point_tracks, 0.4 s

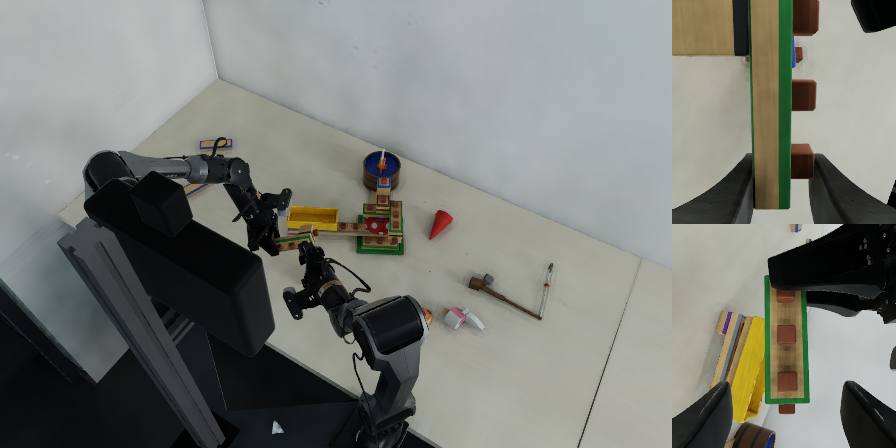R -63 75 1233, -39 -48 79, -24 -77 -59, 57. L -143 51 1294, 37 75 55, -13 62 -77, 26. Camera 1176, -1 -61 -79
0: (327.9, 288.5, 1.139)
1: (312.0, 270.2, 1.256)
2: (302.8, 244.7, 1.210)
10: (251.7, 206.6, 1.228)
11: (272.8, 252.6, 1.276)
12: (277.0, 239.6, 1.312)

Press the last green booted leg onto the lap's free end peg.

0: (323.3, 285.5, 1.151)
1: (307.5, 268.3, 1.268)
2: (297.3, 243.0, 1.222)
10: (251.7, 206.5, 1.228)
11: (274.0, 248.8, 1.286)
12: (275.9, 243.2, 1.302)
